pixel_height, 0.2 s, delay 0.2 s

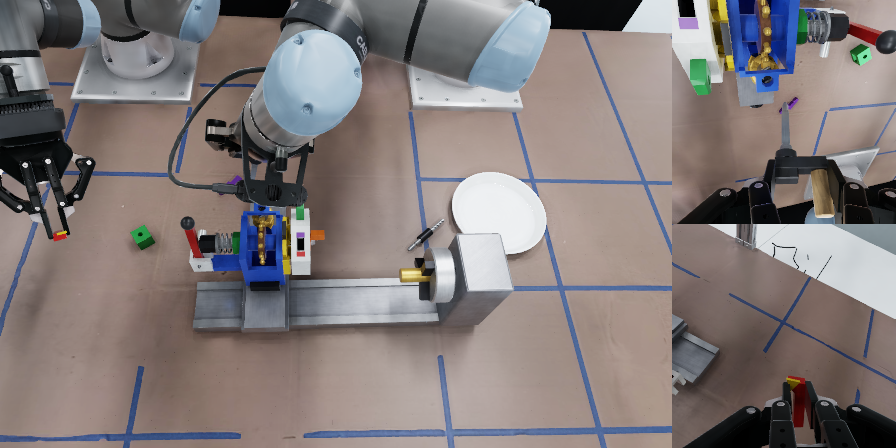R -343 577 309, 15 73 -67, -87 -23 -44, 16. L -93 542 422, -30 85 42, -95 -28 -11, 45. Camera 792, 5 87 49, 100 -5 0

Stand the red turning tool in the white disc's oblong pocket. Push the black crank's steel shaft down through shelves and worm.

R063214239494526484484 L249161266519477489460
